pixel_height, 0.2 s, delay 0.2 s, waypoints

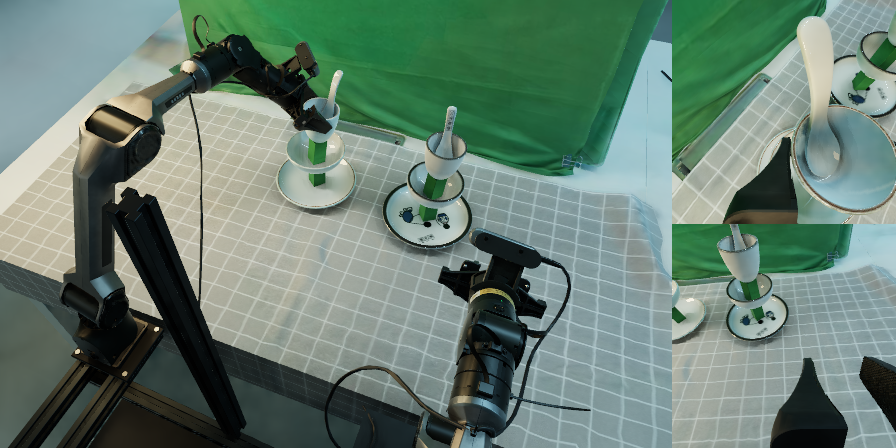R 235 657 429, 27 58 77, 93 5 -37, 43. L -30 679 823, 68 71 15, 24 -2 -97, 73. Camera 875, 0 78 62, 100 0 0

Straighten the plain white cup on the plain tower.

R491274217499500501501 L316112204502500497459
